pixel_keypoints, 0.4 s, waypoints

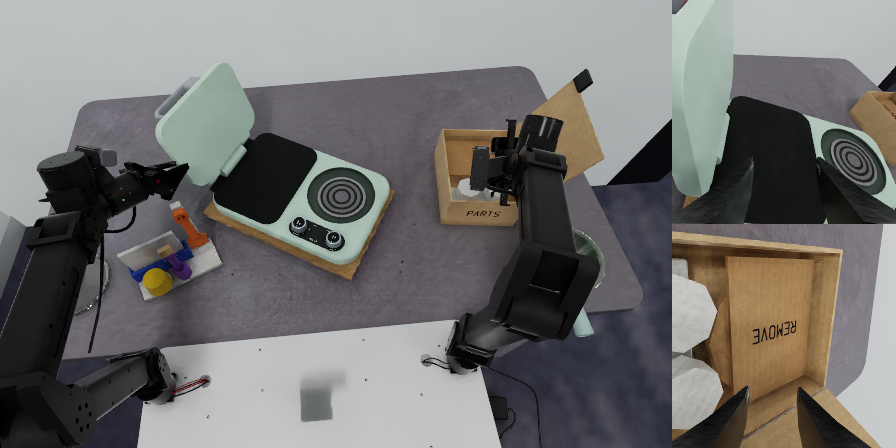R 349 -138 875, 4 -22 98, 2 -98 -22, 29. L -297 -105 747, 57 -49 65, 80 18 -57, 39. Camera 865, -1 -50 -87

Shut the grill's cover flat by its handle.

R680414501656427502658390502 L258444515324396504314412522
